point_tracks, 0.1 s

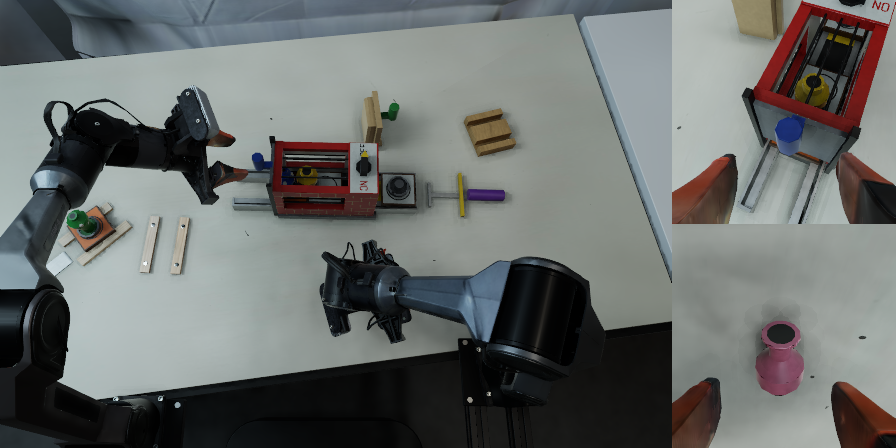R 101 118 828, 40 18 90, -25 -92 30, 56. L -165 -106 767, 64 -1 77, 37 88 -29, 53. Camera 869, 2 -33 -94
0: (371.4, 288.4, 0.720)
1: (401.2, 314.0, 0.817)
2: (388.4, 271.6, 0.839)
10: (163.4, 149.2, 0.675)
11: (239.5, 176.8, 0.756)
12: (225.4, 138.4, 0.778)

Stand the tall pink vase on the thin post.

0: (376.1, 288.1, 0.736)
1: (404.1, 313.6, 0.833)
2: (391.8, 271.9, 0.855)
10: (163.3, 149.1, 0.675)
11: (239.5, 176.6, 0.756)
12: (225.5, 138.4, 0.778)
